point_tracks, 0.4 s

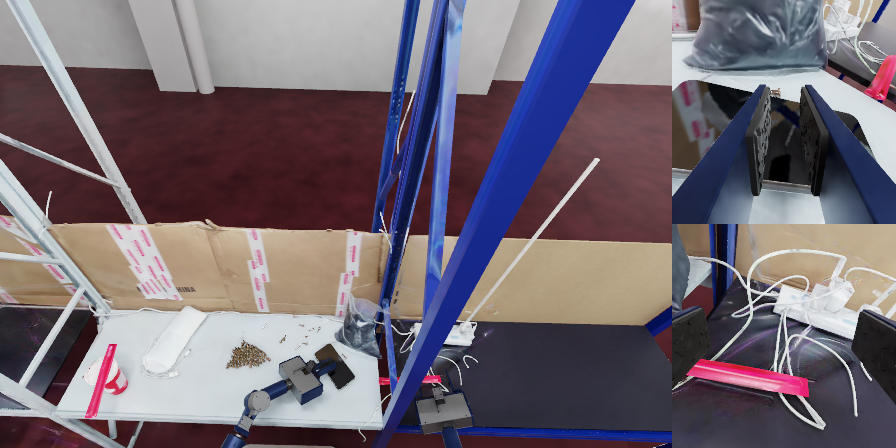R 321 510 1128, 1 -40 92, 96 -24 -12, 86. L -19 511 1233, 79 -13 60, 60 38 -71, 16. Camera 1281, 2 -70 -71
0: (442.2, 409.5, 1.018)
1: (416.5, 380.0, 1.134)
2: (448.2, 374.0, 1.122)
10: (302.6, 377.6, 1.161)
11: (333.6, 367.6, 1.220)
12: (327.8, 360.9, 1.245)

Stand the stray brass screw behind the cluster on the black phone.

0: (442.1, 409.4, 1.018)
1: (416.5, 379.9, 1.134)
2: (448.2, 374.0, 1.122)
10: (294.4, 364.4, 1.169)
11: (325.8, 361.2, 1.225)
12: (320.7, 356.4, 1.253)
